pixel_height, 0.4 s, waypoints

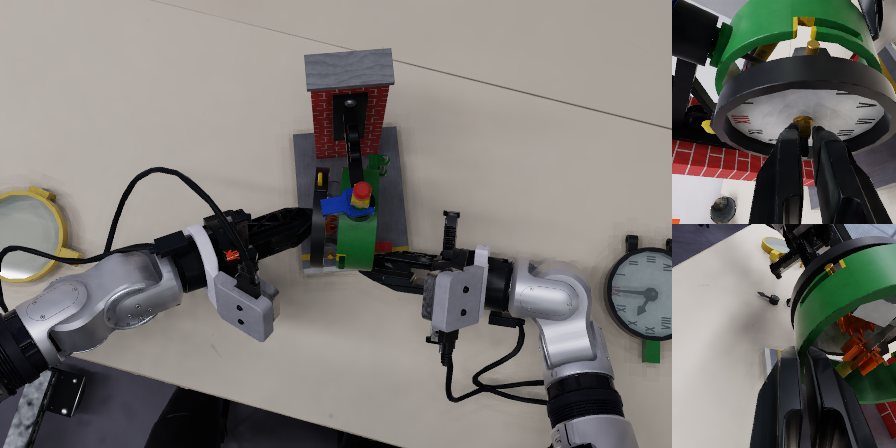R 33 769 119, -96 22 17, 7 -40 92, 5. L -28 751 159, 89 26 38, -4 87 -49, 8. Camera 848, 0 98 20, 100 0 0

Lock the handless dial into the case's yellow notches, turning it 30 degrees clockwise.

R370267079500500500495 L318221100501501499492
